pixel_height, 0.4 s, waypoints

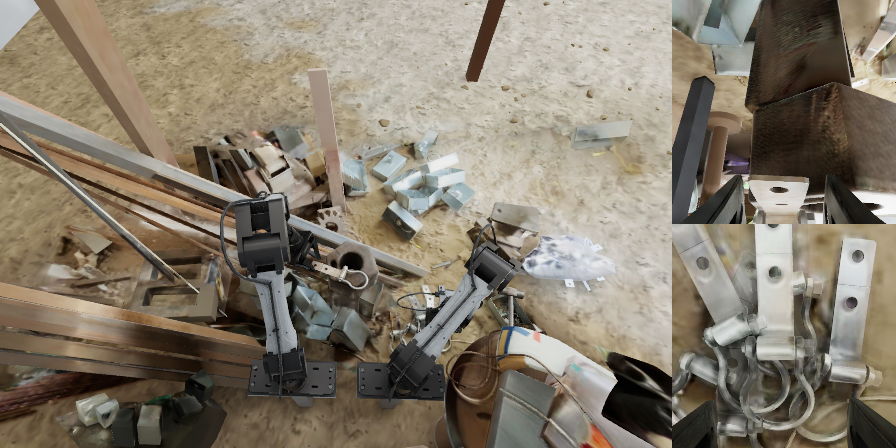R 314 1204 400, -3 97 26, 99 6 -11, 65. L -88 951 493, 52 82 -22, 38 0 92, 40. Camera 1298, -2 83 55, 100 2 0

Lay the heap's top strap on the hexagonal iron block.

R435321061500500500501 L299255391502500504501
